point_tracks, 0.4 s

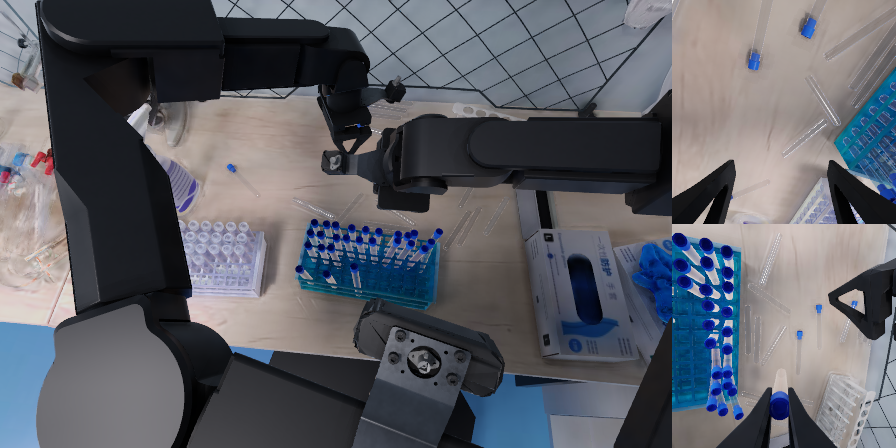R 77 -62 569, -12 6 99, 7 -100 7, 11. L 13 -156 711, -1 53 85, 28 82 -50, 65. Base. Camera 722, -4 -42 -91
0: (414.2, 164.7, 0.450)
1: (387.3, 192.2, 0.568)
2: (388.6, 171.5, 0.570)
10: (344.5, 85.7, 0.609)
11: (349.8, 156.5, 0.690)
12: (336.4, 124.0, 0.733)
base: (0.000, 0.000, 0.000)

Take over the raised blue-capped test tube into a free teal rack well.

0: (421.0, 181.6, 0.440)
1: (385.1, 209.1, 0.554)
2: (386.5, 195.7, 0.557)
10: (311.6, 92.6, 0.613)
11: (318.8, 161.5, 0.696)
12: (313.6, 126.2, 0.738)
